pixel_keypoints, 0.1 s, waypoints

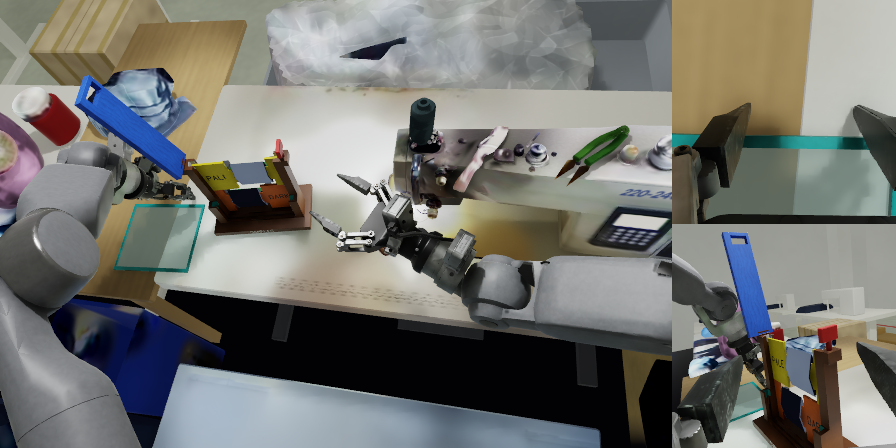R -14 -47 731, -83 -49 27, 55 -78 30, 78. L -373 -63 1075, 19 11 98, 98 2 -20, 68. Camera 870, -16 -44 -88

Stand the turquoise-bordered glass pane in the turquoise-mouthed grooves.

R555511499474492500508424499 L316448500362462500329461500
